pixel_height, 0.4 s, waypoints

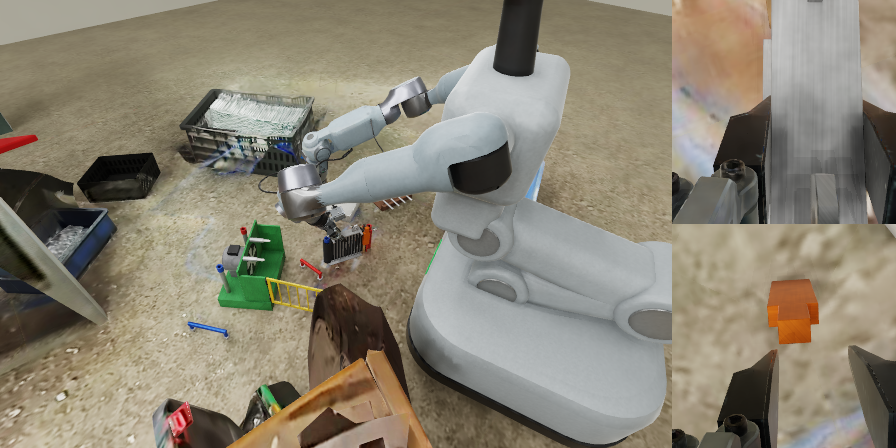R -70 983 1060, 1 100 1, 89 -1 46, 30. L 24 982 899, 53 82 21, 37 0 -93, 29. Camera 1090, 0 71 70, 100 0 0

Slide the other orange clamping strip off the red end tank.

R354209160499506501499 L343238109500500500471
